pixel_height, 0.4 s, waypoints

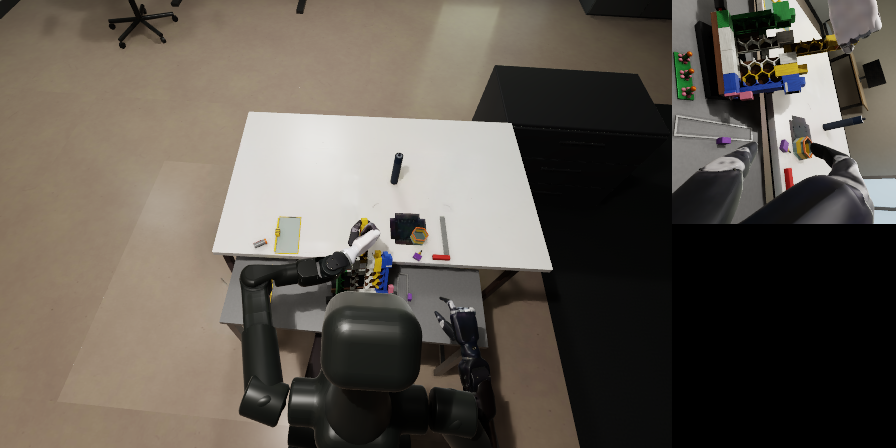R 331 1104 386, -51 41 76, 15 -82 55, 46, tips -10 79 175, -10 141 187, -17 88 124, -37 96 123, -56 103 119. L 103 1050 660, -6 3 100, 99 11 6, 19, tips -10 99 164, -12 146 168, 6 108 114, 22 106 114, 43 109 112. Camera 1281, 1 85 53, 100 -1 0

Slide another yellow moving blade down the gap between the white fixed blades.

R439306177501500500504t500502500i500498500r500500500 L364225221500499500481t500499500i500499500
